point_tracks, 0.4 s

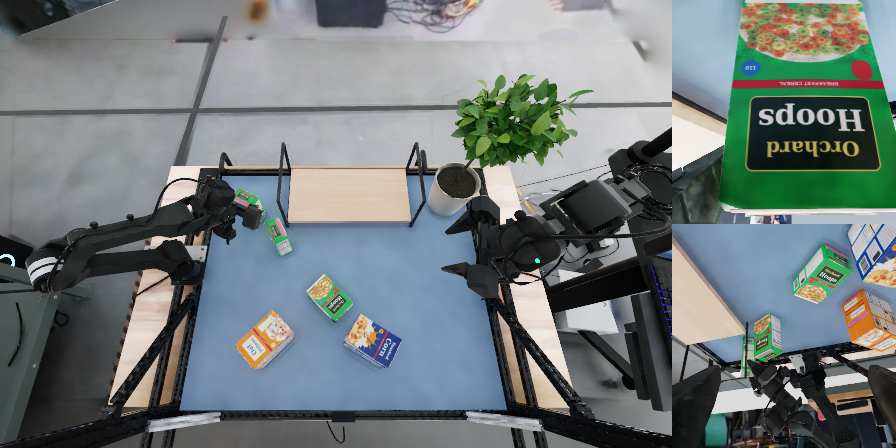R 227 52 612, -61 22 76, -26 86 -45, 80. L -278 -67 934, 32 -29 90, -90 -40 19, 73. Camera 920, 0 -41 -91
0: (511.1, 239.0, 0.520)
1: (450.8, 228.3, 0.634)
2: (446.3, 272.5, 0.590)
10: (219.8, 212.0, 0.826)
11: (233.2, 196.3, 0.943)
12: (258.6, 208.0, 0.925)

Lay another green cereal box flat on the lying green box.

0: (511.2, 238.9, 0.521)
1: (450.9, 228.3, 0.634)
2: (446.4, 272.5, 0.590)
10: (210.6, 206.6, 0.777)
11: (227.1, 191.3, 0.893)
12: (251.5, 202.5, 0.877)
